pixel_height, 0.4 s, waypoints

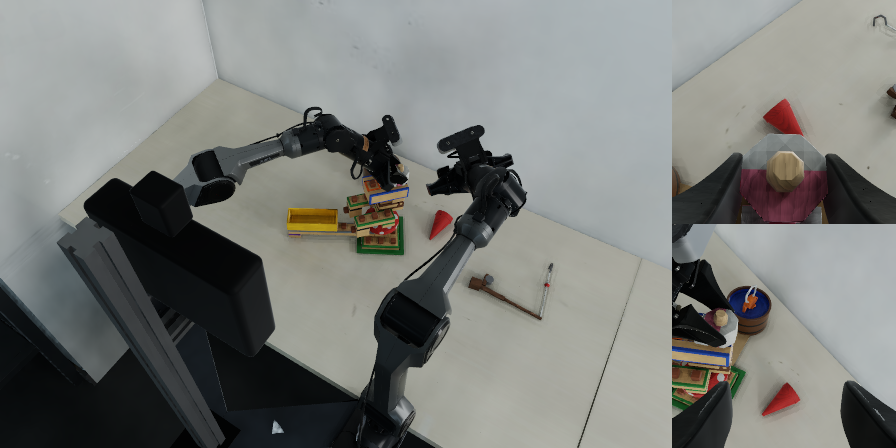R 234 800 753, -12 59 80, 94 -20 29, 57. L 138 939 873, 69 70 15, 20 1 -98, 40. Camera 1176, -1 79 61, 100 1 0

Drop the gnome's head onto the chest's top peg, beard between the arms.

R458168377500500499501 L399174237500531501460
